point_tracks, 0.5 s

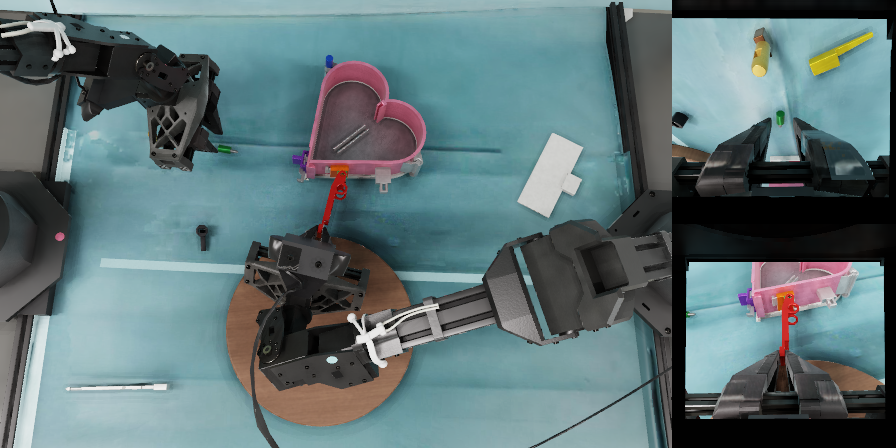R -22 12 799, 19 -69 70, 97 24 -2, 5. L -177 -121 845, 22 32 92, 19 -94 28, 25. Camera 815, 4 -27 -96
0: (298.7, 303.5, 0.716)
1: (310.1, 230.8, 0.800)
2: (328.6, 235.4, 0.799)
10: (171.0, 95.2, 0.735)
11: (215.0, 124.7, 0.852)
12: (207.3, 153.2, 0.839)

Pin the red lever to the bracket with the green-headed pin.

0: (298.8, 303.7, 0.716)
1: (312.1, 231.4, 0.800)
2: (326.6, 235.0, 0.799)
10: (175.9, 101.3, 0.744)
11: (218.7, 130.3, 0.861)
12: (210.9, 157.7, 0.849)
